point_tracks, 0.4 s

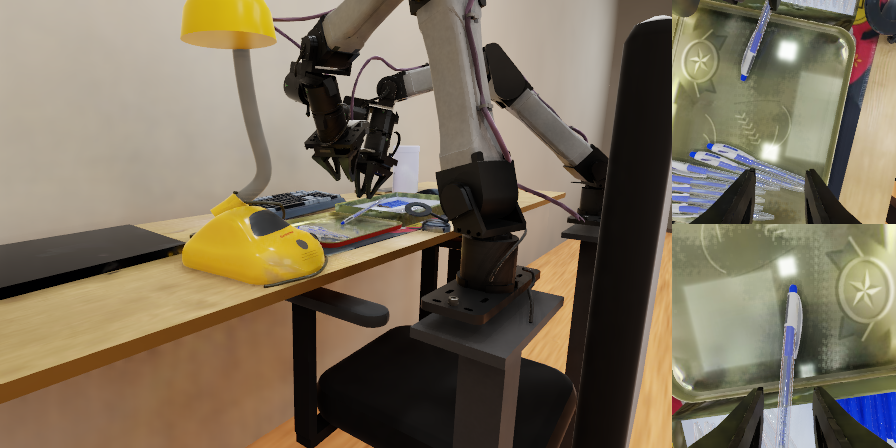R 68 -73 995, -24 97 -2, -66 -15 74, 26. L 16 -98 849, 23 77 59, 87 11 -47, 27. Camera 198, 0 -98 -20
0: (377.3, 142.9, 0.998)
1: (372.2, 193.6, 0.978)
2: (358.3, 191.8, 1.012)
10: (329.8, 119.6, 0.778)
11: (354.6, 175.5, 0.838)
12: (333.9, 174.3, 0.860)

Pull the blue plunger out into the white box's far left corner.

0: (377.0, 146.6, 0.994)
1: (374.6, 198.4, 0.980)
2: (361.4, 196.6, 1.017)
10: (331.9, 118.6, 0.775)
11: (358.0, 174.4, 0.833)
12: (337.8, 174.0, 0.855)
